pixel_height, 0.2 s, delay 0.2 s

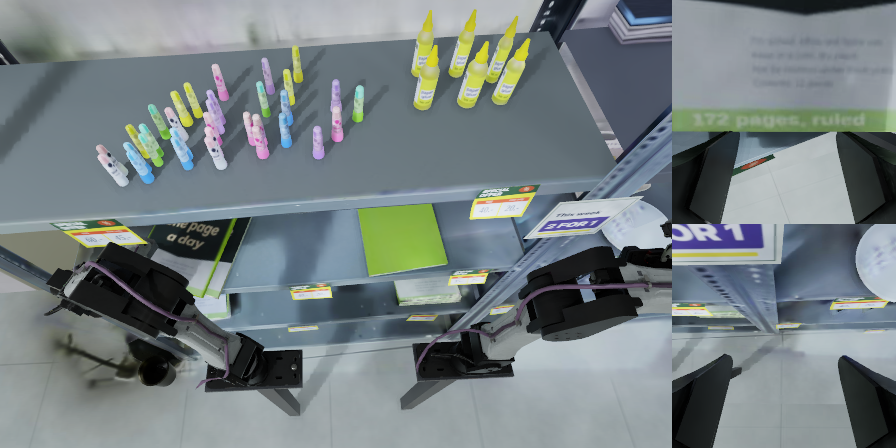R 548 708 305, -3 56 83, 100 -3 5, 87. L -442 912 353, 21 73 64, 96 -3 -29, 79. Camera 931, -1 87 50, 100 1 0

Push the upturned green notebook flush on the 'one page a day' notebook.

R629269224500500500500 L157284023503500500501
